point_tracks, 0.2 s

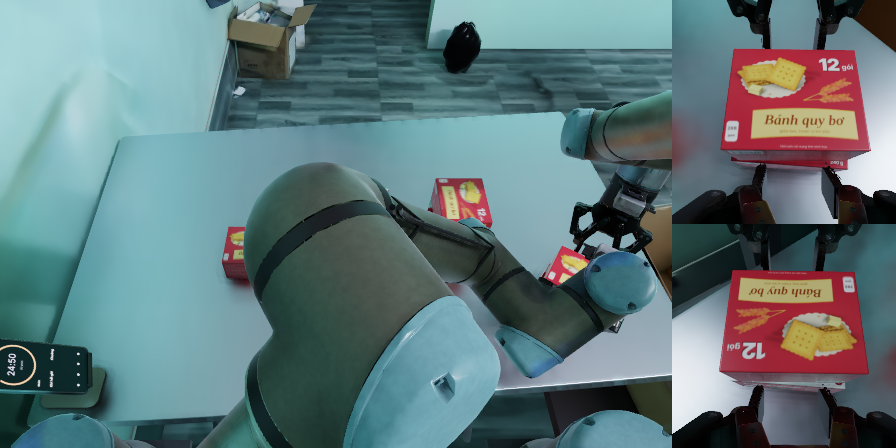R 488 66 947, -24 83 50, -83 -44 34, 48. L 411 154 877, 24 27 93, 83 45 -34, 48. Camera 884, 0 -61 -79
0: (622.4, 205.5, 0.887)
1: (607.4, 266.9, 0.935)
2: (571.7, 250.4, 0.958)
10: (581.9, 301.8, 0.765)
11: (585.6, 319.8, 0.865)
12: (548.0, 300.6, 0.888)

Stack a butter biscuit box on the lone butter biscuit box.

0: (621.9, 206.2, 0.887)
1: (607.0, 267.6, 0.935)
2: (571.2, 251.0, 0.959)
10: (581.3, 302.6, 0.767)
11: (585.0, 320.7, 0.868)
12: (547.5, 301.4, 0.891)
